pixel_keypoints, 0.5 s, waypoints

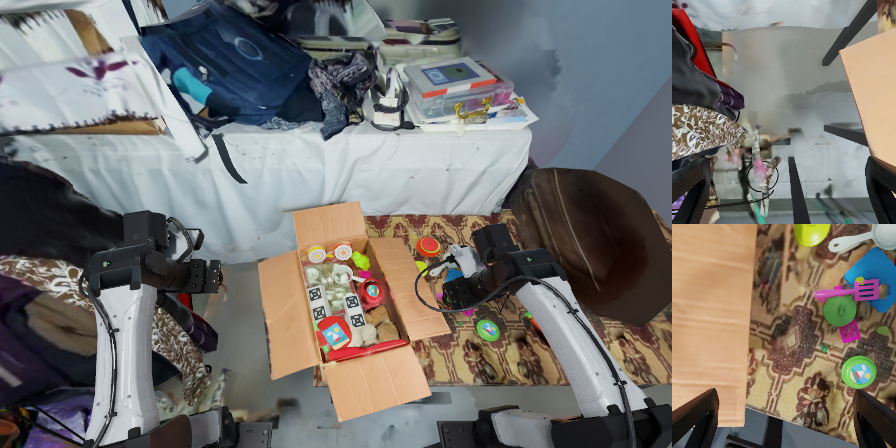R 305 173 730, -10 41 91, 94 -26 22, 84. L -312 122 670, 1 24 97, 100 -1 0, 98. Camera 882, 0 -65 -76

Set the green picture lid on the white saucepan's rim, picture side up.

R695635585648653573674630576 L333575500
